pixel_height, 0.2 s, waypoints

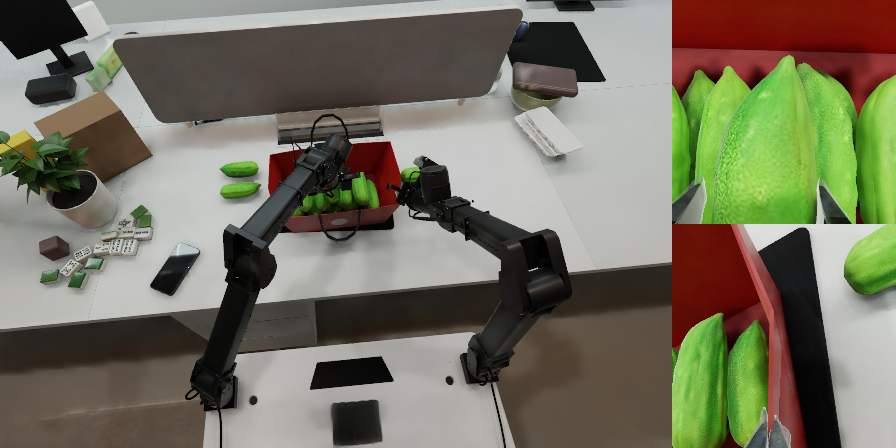R 164 808 572, -35 65 68, 85 53 -7, 3. L -34 799 593, 1 88 47, 99 -8 12, 53. Camera 918, -2 86 50, 100 2 0

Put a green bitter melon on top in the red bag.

R400193109500500501497 L324182147498511500507
